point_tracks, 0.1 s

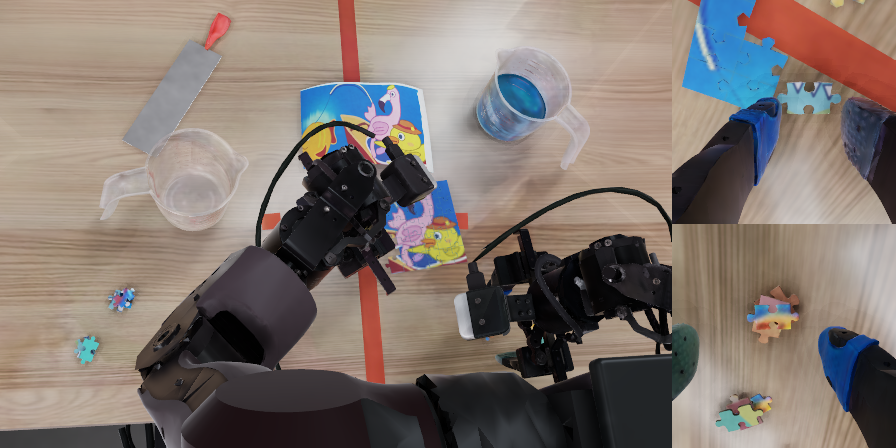R 172 113 874, -37 34 86, -18 -94 29, 53. L 10 16 893, 0 23 97, 54 82 -19, 27. Camera 853, 17 -32 -93
0: (564.7, 300.1, 0.770)
1: (504.2, 362.3, 0.863)
2: (488.1, 296.0, 0.884)
10: (346.0, 212.4, 0.776)
11: (356.3, 256.6, 0.888)
12: (333.3, 221.3, 0.897)

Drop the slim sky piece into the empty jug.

0: (561.0, 299.8, 0.778)
1: (502.1, 361.9, 0.871)
2: (485.1, 295.3, 0.892)
10: (346.6, 210.9, 0.775)
11: (357.1, 253.3, 0.888)
12: (335.9, 219.5, 0.897)
